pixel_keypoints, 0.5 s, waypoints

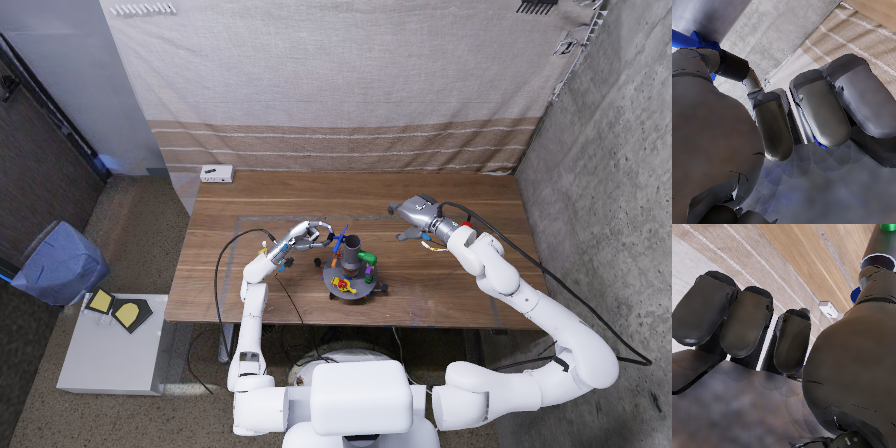R 177 1 1098, -19 27 94, 22 95 -23, 57, tips -56 -131 234, -55 -198 235, -22 -142 136, 2 -144 130, 17 -149 127. L -19 45 1273, 96 27 -7, 27 -82 51, 20, tips -70 155 213, -70 186 215, -40 150 120, -16 154 117, 1 158 112. Camera 1402, -2 -54 -84

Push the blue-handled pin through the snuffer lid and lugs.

R600488548578492543580532530i500500500r500500500 L468522530502527509501534516t500500500i500501500l500500500
